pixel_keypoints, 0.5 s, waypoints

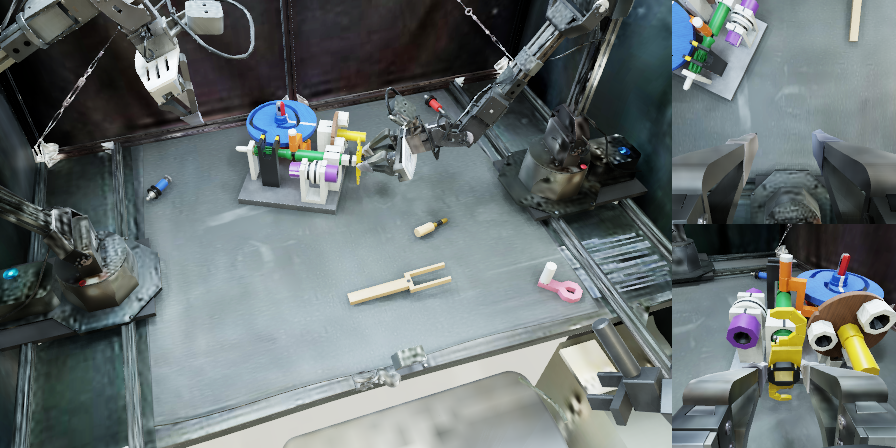R 57 -134 1154, -89 16 42, 16 -77 62, 28. L -218 -174 849, 37 54 76, 29 71 -64, 39. Camera 864, 0 -67 -74

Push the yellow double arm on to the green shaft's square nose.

R580385500525409508526399493 L309239500361346502356315498
